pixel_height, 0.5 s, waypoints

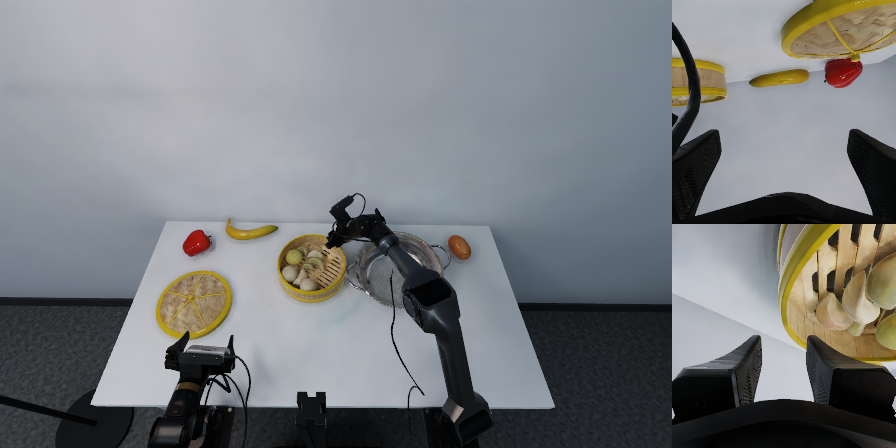R 12 852 628, -42 80 43, -71 0 -71, 33. L -294 809 275, -2 37 93, -99 -13 3, 100. Camera 951, 2 78 62, 100 -2 0

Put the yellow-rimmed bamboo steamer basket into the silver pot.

R334244049501500500499
